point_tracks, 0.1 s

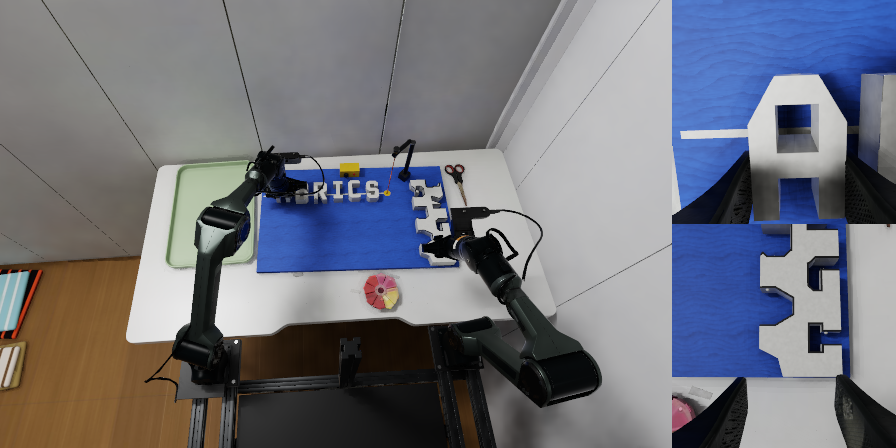R 286 51 975, -3 -2 100, 100 -5 3, 50. L -169 -93 1203, 1 28 96, 100 -4 1, 42. Camera 1057, 0 -47 -88
0: (464.2, 247.6, 0.856)
1: (433.5, 244.4, 0.974)
2: (460.3, 243.1, 0.977)
10: (277.1, 179.8, 1.088)
11: (292.7, 194.2, 1.203)
12: (273.3, 195.1, 1.202)

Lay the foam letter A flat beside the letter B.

0: (464.2, 247.6, 0.855)
1: (433.6, 244.3, 0.974)
2: (460.2, 242.9, 0.976)
10: (278.5, 182.4, 1.096)
11: (290.1, 196.8, 1.212)
12: (277.4, 197.2, 1.211)
